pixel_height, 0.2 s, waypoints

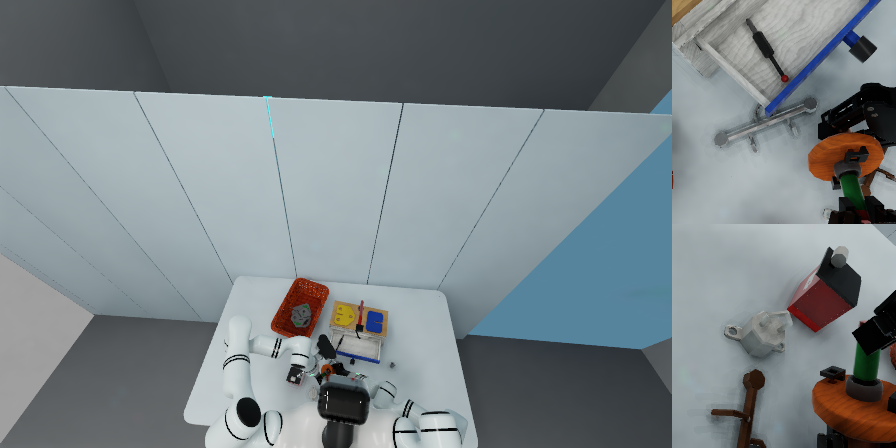R 9 1284 316, -55 74 39, -10 -52 85, 30. L -48 1232 285, 15 99 3, 55 -6 -84, 16. Camera 1340, 1 73 68, 100 -2 0

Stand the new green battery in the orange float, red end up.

R333371056500500500471 L320376105500500500484
